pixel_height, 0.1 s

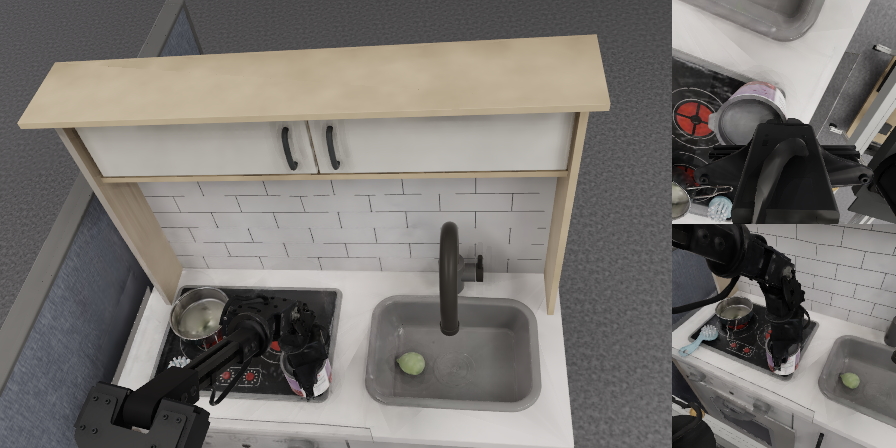R -161 804 427, 1 100 0, 24 0 -97, 5. Camera 886, -11 76 65, 99 15 0

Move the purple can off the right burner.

R307382068499501501495
